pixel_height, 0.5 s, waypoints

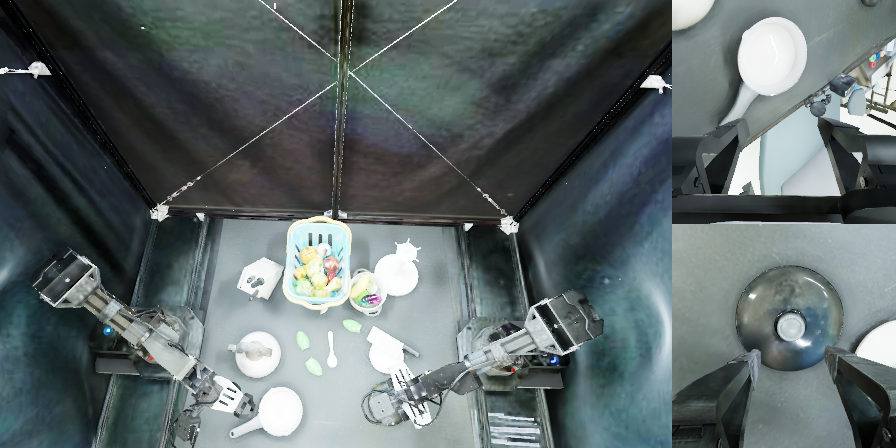R 191 1172 70, -24 97 -10, -38 0 92, 48. L -196 1075 47, 45 82 -35, 77 -55 -33, 62. Camera 1243, 2 89 45, 100 -3 0

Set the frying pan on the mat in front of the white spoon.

R423388113500499500501 L244417145521525510500
